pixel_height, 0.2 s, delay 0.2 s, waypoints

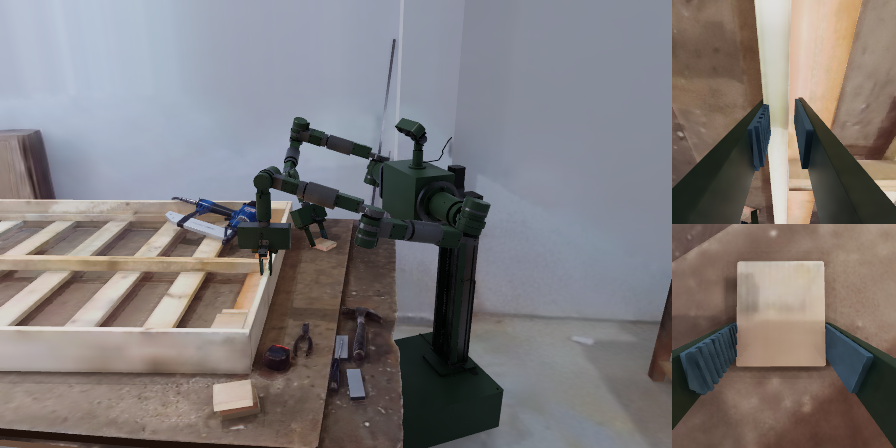R -69 769 1908, 34 90 -27, -63 1 -78, 70. L -215 669 1416, -1 100 1, -100 -1 2, 19. Camera 788, 0 34 94, 100 0 0

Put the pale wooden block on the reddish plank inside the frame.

R319239027499500500459 L266271119500499498481
